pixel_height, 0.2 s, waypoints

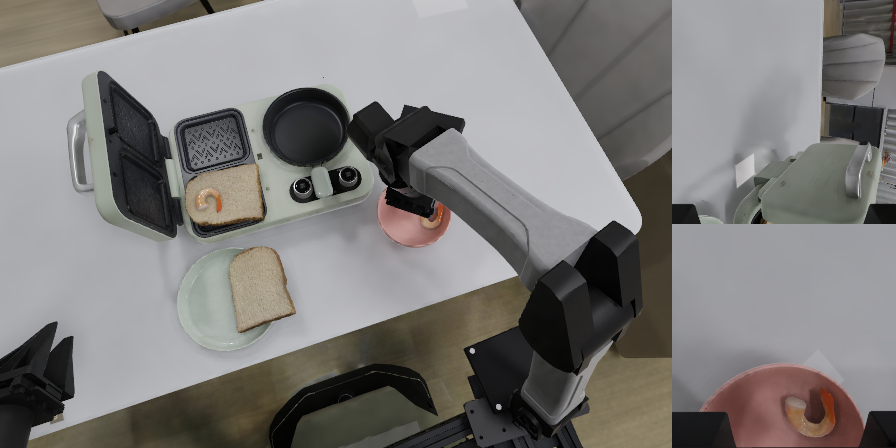R 134 674 250, 37 90 25, 87 -24 -43, 25. L -361 547 30, -29 47 83, -12 -88 45, 33. Camera 744, -1 95 32, 100 1 0

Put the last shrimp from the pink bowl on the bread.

R423206050503498501501 L059338198500500500499
